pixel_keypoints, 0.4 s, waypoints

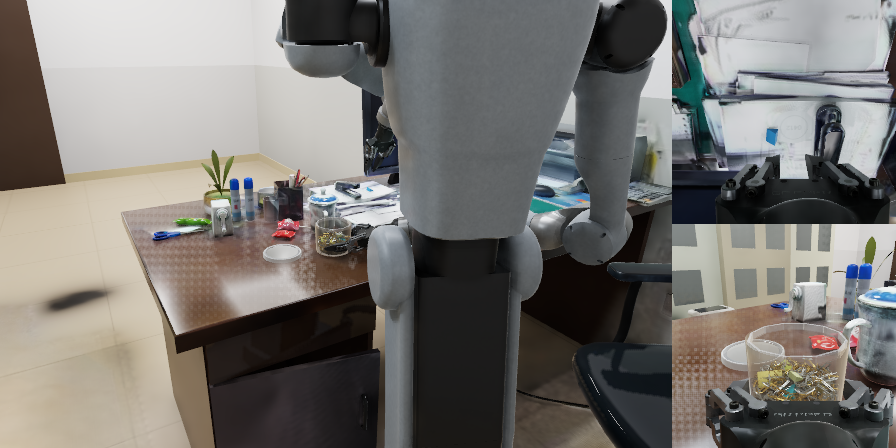R -16 46 1211, -95 14 29, 23 -35 91, 90. L 106 -167 1414, -25 66 71, -87 18 -47, 27. Camera 498, 0 -93 -36

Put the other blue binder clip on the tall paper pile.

R538517500491533516497519485 L524368416514434393522430398
